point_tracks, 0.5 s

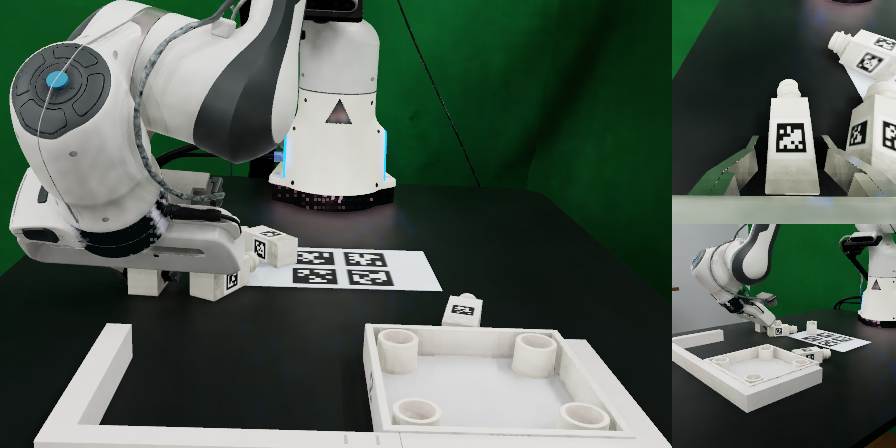R -188 45 763, 0 48 88, 100 6 -3, 30. Camera 289, 5 -96 -28
0: (119.0, 209.7, 0.657)
1: (124.2, 267.3, 0.763)
2: (173.2, 270.6, 0.762)

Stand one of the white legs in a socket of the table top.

0: (117.1, 155.4, 0.643)
1: (137.5, 222.8, 0.749)
2: (157.6, 224.1, 0.748)
